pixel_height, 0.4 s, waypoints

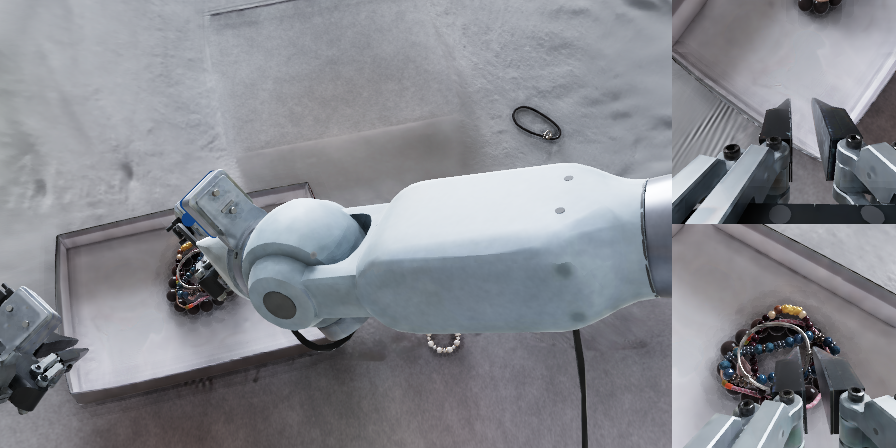R -121 791 286, -37 87 33, 65 -1 76, 10. L -248 755 172, 30 88 36, 77 0 -64, 14. Camera 862, 2 92 38, 100 -2 0

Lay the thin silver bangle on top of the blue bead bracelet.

R225252129502500500530 L076348107500500500499
